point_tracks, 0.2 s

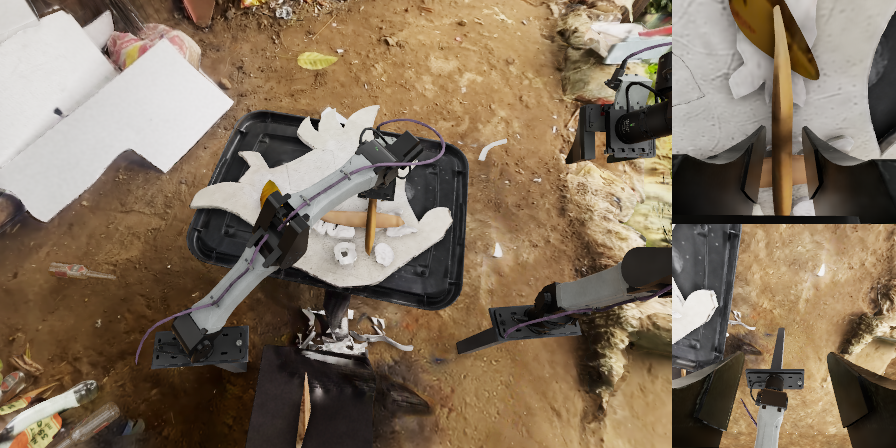R 527 -139 766, -9 -1 100, 100 -3 9, 87. L 101 -76 988, 3 0 100, 99 12 -3, 38. Camera 910, 5 -43 -90
0: (645.0, 145.0, 0.646)
1: (567.0, 157.0, 0.761)
2: (615.3, 156.2, 0.771)
10: (377.8, 191.5, 0.868)
11: (384.9, 196.8, 0.987)
12: (363.2, 194.2, 0.989)

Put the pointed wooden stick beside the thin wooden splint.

0: (645.0, 145.0, 0.646)
1: (567.0, 157.0, 0.760)
2: (615.3, 156.2, 0.771)
10: (377.1, 192.7, 0.871)
11: (382.5, 198.5, 0.991)
12: (363.1, 196.1, 0.991)
